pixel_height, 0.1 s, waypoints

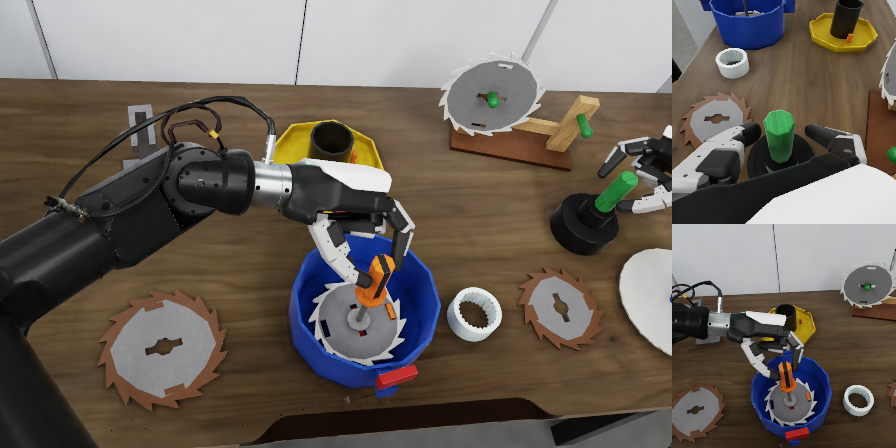R 491 606 475, -80 57 -18, -23 0 97, 43, tips -5 109 185, -5 171 180, -14 122 115, -33 124 111, -52 127 109. L 128 552 287, 48 56 -67, 85 -10 52, 24, tips 9 121 179, 8 164 176, 17 124 114, 36 124 110, 55 128 108. Camera 724, 12 84 53, 99 -14 0

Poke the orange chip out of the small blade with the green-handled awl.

R615188117499500499507t500501500i500500500m500500500 L381272171500500501476t500500500i500500500l500500500
